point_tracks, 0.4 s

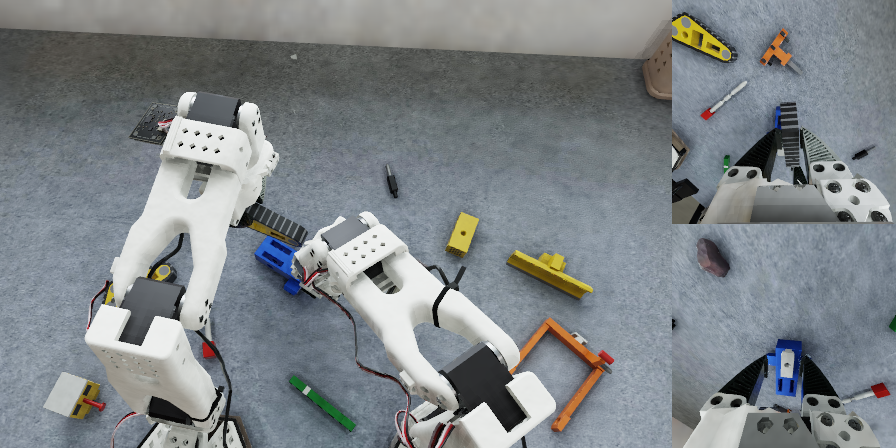R -19 56 533, -14 24 96, -53 80 -28, 23. L -82 -23 506, -2 39 92, 39 -84 36, 15. Camera 553, 3 -41 -91
0: (334.2, 257.1, 0.418)
1: (329.1, 260.9, 0.539)
2: (306.9, 294.8, 0.527)
10: (232.8, 133.0, 0.395)
11: (261.1, 185.5, 0.512)
12: (244.8, 215.3, 0.499)

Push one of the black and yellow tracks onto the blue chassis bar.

0: (331.7, 262.6, 0.426)
1: (326.1, 263.7, 0.547)
2: (304.4, 296.8, 0.536)
10: (232.8, 133.0, 0.395)
11: (257.6, 191.8, 0.509)
12: (248.4, 208.7, 0.502)
